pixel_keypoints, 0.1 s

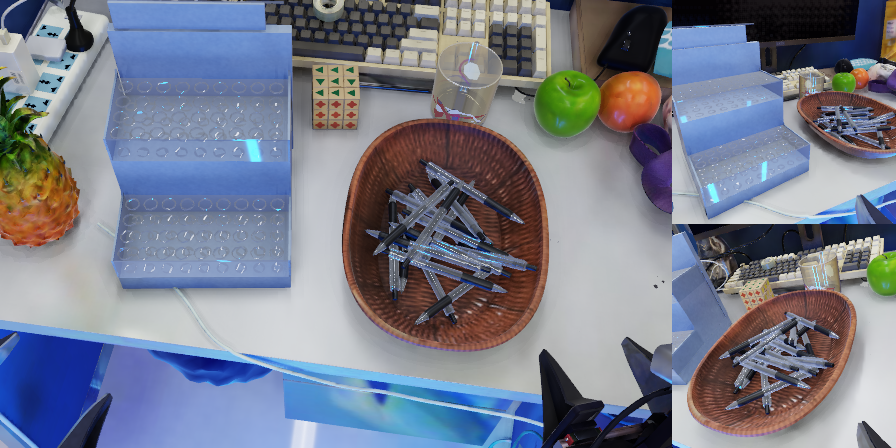R 217 115 629, -34 -67 66, 90 -3 43, 88. L -216 115 560, 52 -69 50, 85 46 -25, 88. Camera 724, 4 -55 -83

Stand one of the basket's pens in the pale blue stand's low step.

R840873500717707520780690488
